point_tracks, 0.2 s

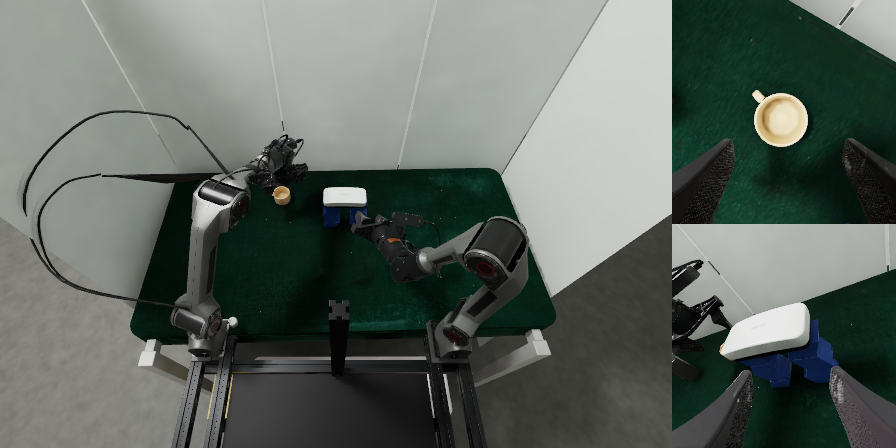R 93 -18 943, -33 -54 77, 88 13 46, 60. L -175 -130 1104, -16 27 95, 87 -43 26, 84. Camera 941, 0 -56 -83
0: (388.0, 242.4, 0.851)
1: (357.0, 215.7, 0.925)
2: (380.5, 219.5, 0.962)
10: (283.4, 169.5, 0.990)
11: (297.3, 178.8, 1.118)
12: (268.7, 191.2, 1.090)

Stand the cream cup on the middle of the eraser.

0: (388.0, 242.5, 0.851)
1: (357.0, 215.6, 0.925)
2: (380.6, 219.4, 0.962)
10: (282.1, 169.8, 0.995)
11: (295.6, 179.1, 1.123)
12: (266.8, 191.2, 1.094)
